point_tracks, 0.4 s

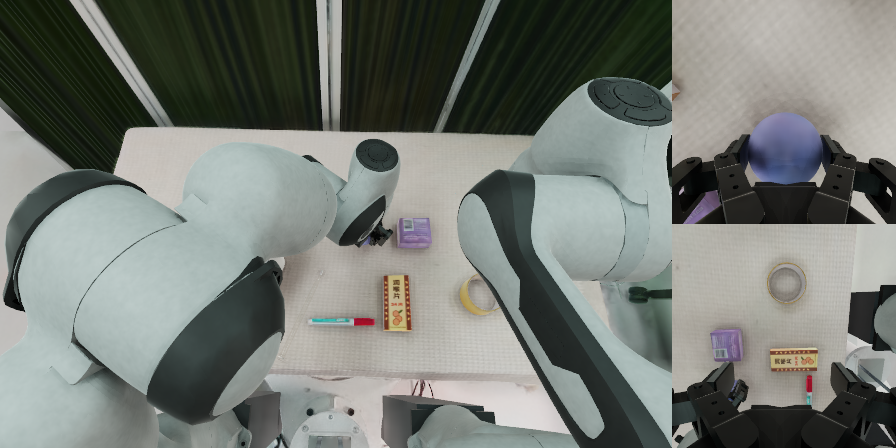R 243 34 620, -2 43 90, -3 90 -43, 85. L 63 18 905, -1 39 92, -75 -62 25, 60. Camera 880, 1 -38 -92
0: (519.4, 210.9, 0.511)
1: (481.3, 215.9, 0.642)
2: (490.4, 275.9, 0.597)
10: (366.6, 210.0, 0.795)
11: (349.7, 221.1, 0.915)
12: (375.4, 242.0, 0.895)

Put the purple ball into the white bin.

10: (370.0, 190.8, 0.715)
11: (357.8, 211.8, 0.830)
12: (372.6, 222.3, 0.821)
